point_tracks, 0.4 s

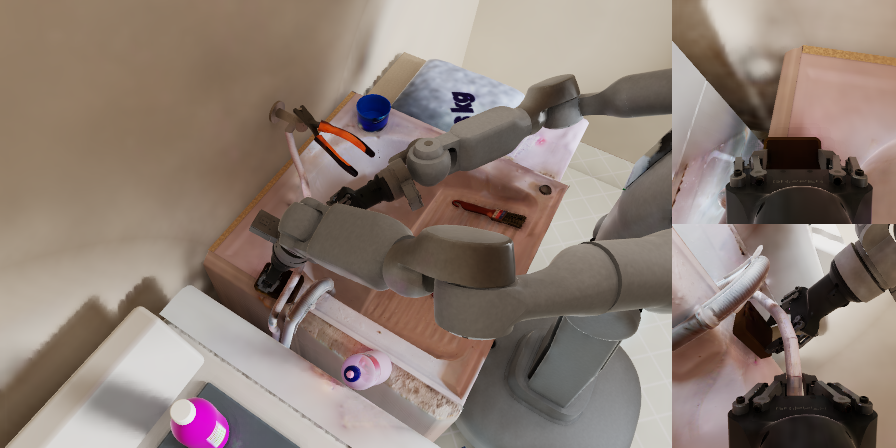R -55 6 1069, -88 47 6, -38 -63 -67, 19. L -153 119 1086, -36 37 86, 39 -77 50, 60. Camera 1001, 0 -54 -84
0: (359.0, 201.1, 1.062)
1: (314.5, 232.1, 1.082)
2: (307.1, 221.1, 1.056)
10: (281.6, 260.6, 0.983)
11: (275.6, 262.6, 1.106)
12: (259.2, 292.2, 1.066)

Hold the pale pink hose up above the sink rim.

0: (357.2, 205.9, 1.089)
1: (311.3, 230.6, 1.112)
2: (307.8, 226.0, 1.096)
10: (287.5, 263.9, 0.988)
11: (276.4, 272.5, 1.100)
12: (268.4, 287.2, 1.080)
